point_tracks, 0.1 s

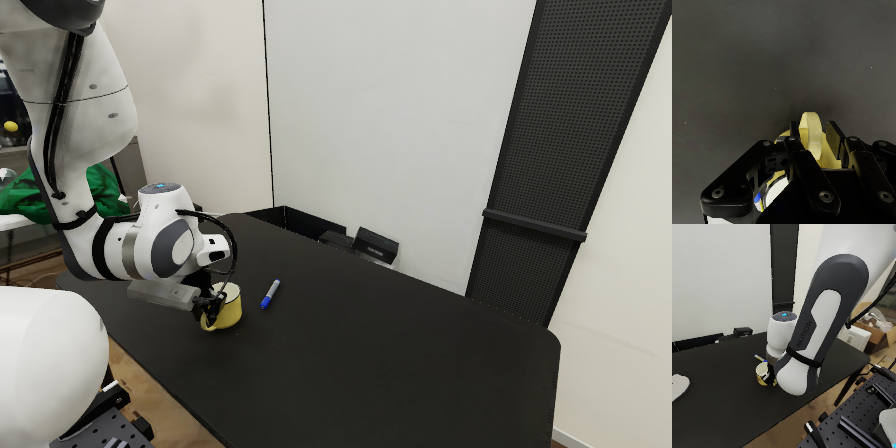R -308 222 779, 1 84 54, -96 -15 25, 34. Camera 603, 3 -90 -43
0: (193.1, 279.8, 0.714)
1: (215.4, 320.3, 0.773)
2: (195.8, 315.4, 0.786)

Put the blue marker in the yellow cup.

0: (194.0, 280.4, 0.715)
1: (216.1, 320.9, 0.773)
2: (196.5, 315.9, 0.787)
